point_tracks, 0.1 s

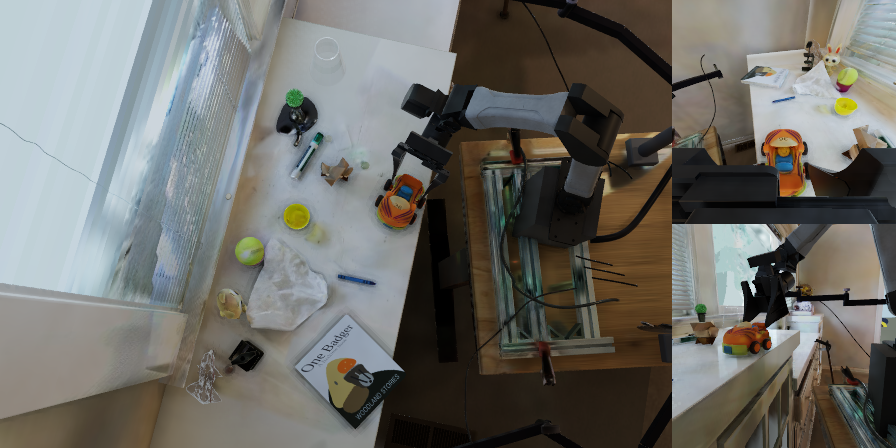R 162 -86 1349, -44 84 32, -87 -49 9, 74. Camera 1380, -1 -17 -99
0: (437.0, 136.1, 1.311)
1: (428.8, 195.0, 1.345)
2: (391.3, 174.3, 1.354)

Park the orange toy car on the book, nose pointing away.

0: (433.6, 140.2, 1.319)
1: (426.2, 198.6, 1.353)
2: (388.4, 178.4, 1.360)
